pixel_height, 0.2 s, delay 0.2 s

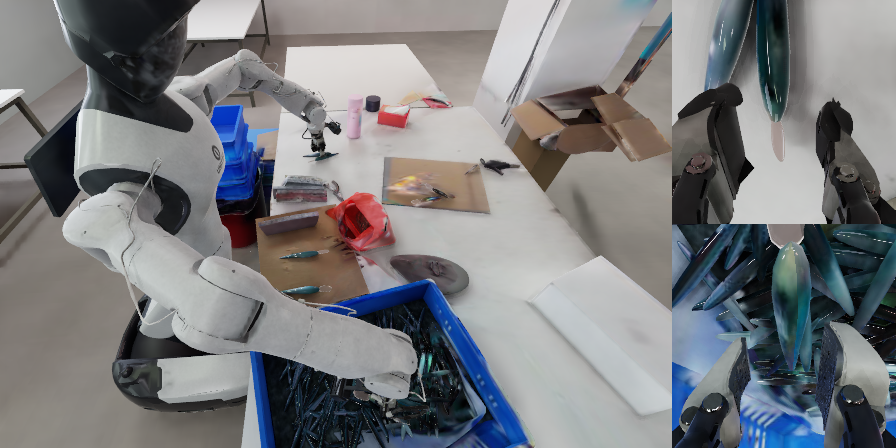R 122 805 176, 9 100 -2, 25 0 97, 40. L -79 829 1258, 7 97 21, 51 15 -85, 40. Camera 885, 0 73 68, 100 0 0

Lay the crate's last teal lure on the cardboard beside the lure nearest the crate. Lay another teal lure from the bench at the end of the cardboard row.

R387399078501500500501 L320152054500500500501
